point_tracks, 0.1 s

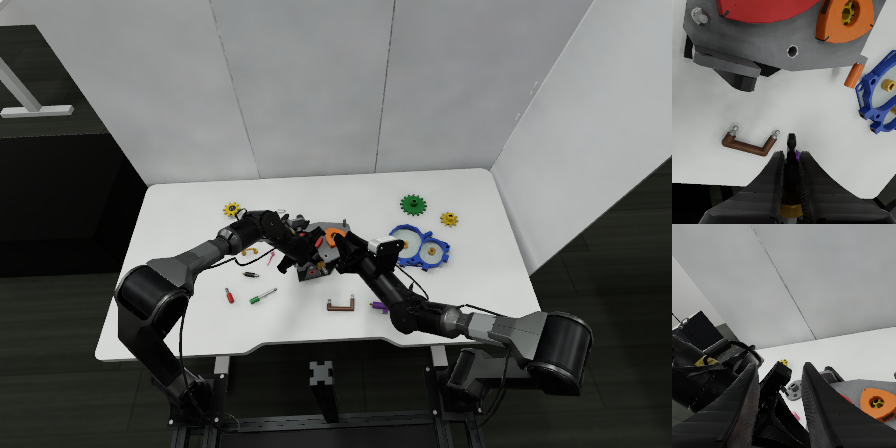R 21 32 809, -57 -65 50, 74 -13 66, 27. L -49 92 927, 50 42 75, 72 -69 -9, 9. Camera 970, -2 -56 -83
0: (379.5, 277.4, 0.748)
1: (337.7, 240.2, 0.793)
2: (352.7, 236.9, 0.824)
10: (288.5, 241.8, 0.837)
11: (320.9, 256.0, 0.926)
12: (312.7, 263.8, 0.929)

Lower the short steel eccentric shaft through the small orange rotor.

0: (380.0, 277.1, 0.747)
1: (338.3, 239.5, 0.792)
2: (353.1, 236.3, 0.823)
10: (282.6, 227.5, 0.805)
11: (321.3, 236.8, 0.890)
12: (317.8, 244.2, 0.890)
